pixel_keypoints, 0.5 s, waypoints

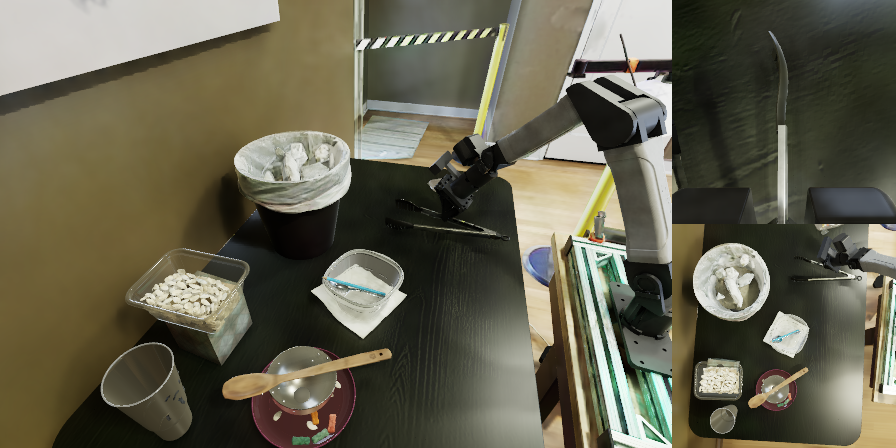R 317 -17 978, -45 46 76, 58 -50 64, 5. Camera 637, -4 -79 -61

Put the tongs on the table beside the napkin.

R640466520607497524609493517
